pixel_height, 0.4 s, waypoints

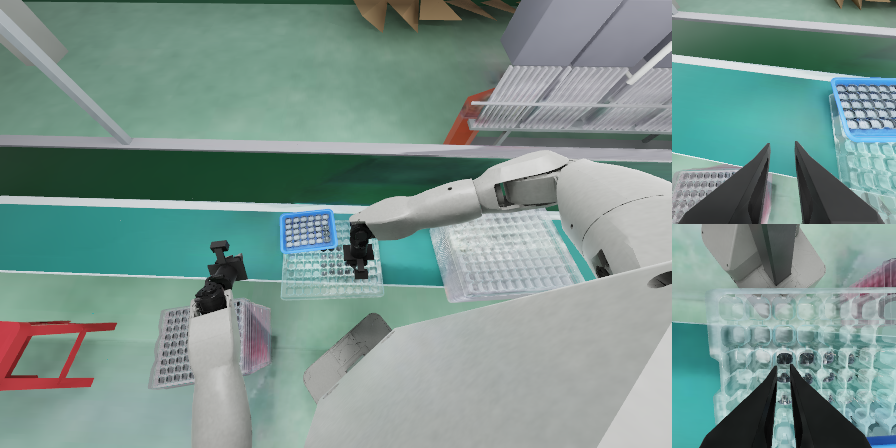R 72 854 247, 2 94 -33, -100 0 -4, 14. L -338 757 253, -10 65 76, 99 0 13, 28. Base. Head -38 63. Camera 900, -1 90 45, 100 1 0

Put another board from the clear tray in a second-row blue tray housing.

R357271028499500500499 L236258143500500500502
